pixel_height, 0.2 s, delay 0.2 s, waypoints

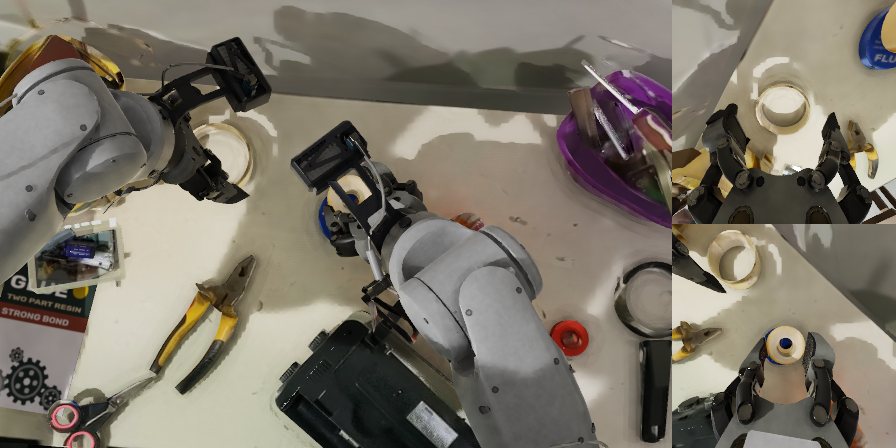R 16 872 206, -40 76 51, 79 0 61, 51. L -134 885 259, 31 93 20, 54 0 -84, 104. Camera 925, 0 98 20, 100 0 0

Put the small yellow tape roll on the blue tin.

R347210049499500500459 L213154041500500500500
